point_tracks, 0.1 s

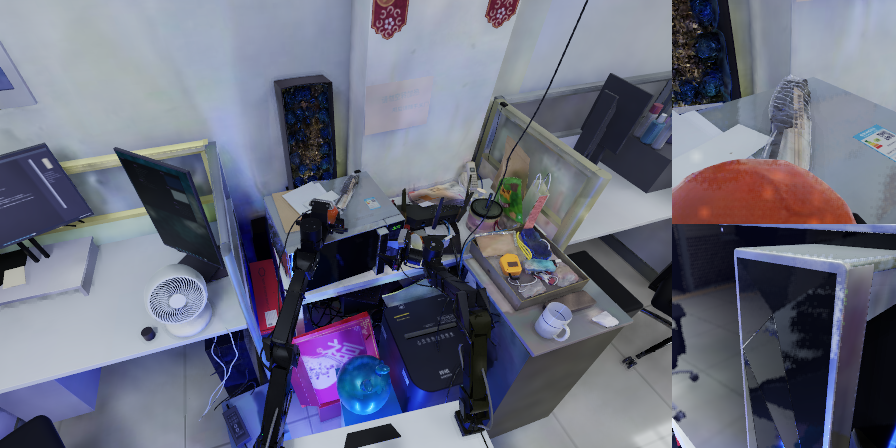R 165 89 1304, -94 -24 24, 34 -65 68, 64. L -28 -36 1206, 24 -62 75, 97 16 -17, 69. Camera 1167, 0 -72 -70
0: (414.6, 257.1, 1.275)
1: (378.6, 256.8, 1.275)
2: (384.5, 240.6, 1.333)
10: (317.7, 236.3, 1.116)
11: (340.5, 215.3, 1.198)
12: (314.8, 211.1, 1.214)

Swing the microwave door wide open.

0: (414.8, 258.7, 1.270)
1: (378.8, 258.2, 1.271)
2: (384.6, 242.1, 1.328)
10: (317.6, 237.2, 1.113)
11: (335.2, 215.3, 1.197)
12: (321.4, 213.1, 1.207)
